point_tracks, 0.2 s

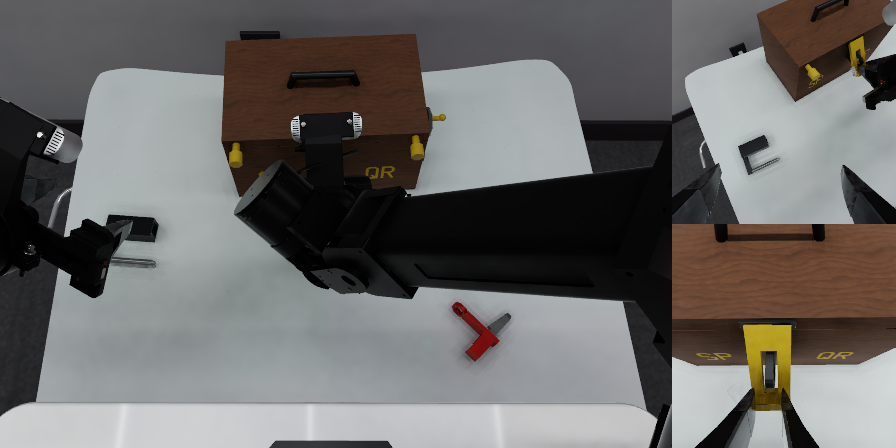R -10 -43 668, -4 -39 92, 100 -5 2, 18. L -232 -15 527, 34 -26 90, 88 43 -21, 87. Camera 691, 0 -43 -90
0: (330.4, 228.4, 0.558)
1: (311.1, 188.1, 0.668)
2: (343.7, 186.6, 0.668)
10: (-39.0, 246.7, 0.418)
11: (129.8, 233.3, 0.516)
12: (37.4, 183.7, 0.538)

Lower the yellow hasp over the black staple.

0: (330.9, 225.8, 0.579)
1: (311.6, 179.7, 0.685)
2: (343.0, 178.3, 0.686)
10: (-38.9, 246.7, 0.418)
11: (130.3, 233.6, 0.515)
12: (37.5, 183.7, 0.538)
